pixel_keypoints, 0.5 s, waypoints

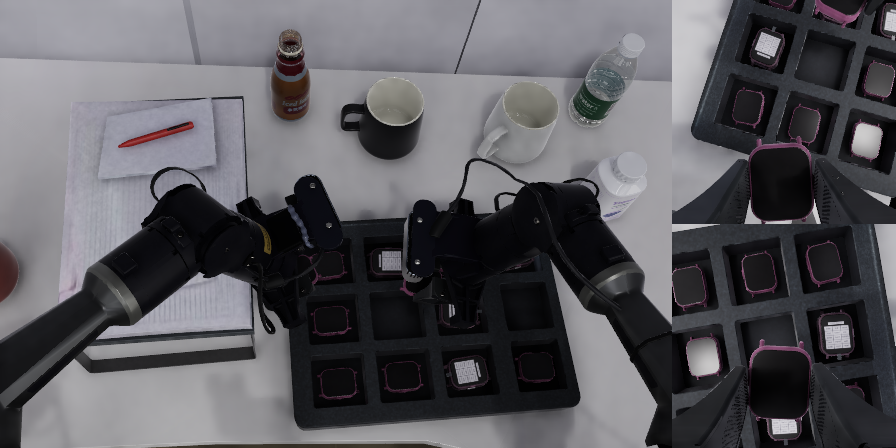R 105 65 845, -45 34 83, 8 -90 42, 38. L -44 55 813, 32 23 92, 38 86 -34, 38. Camera 933, 6 -41 -91

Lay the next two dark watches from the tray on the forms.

R499524397434593408445532406 L239570407326586430297541421
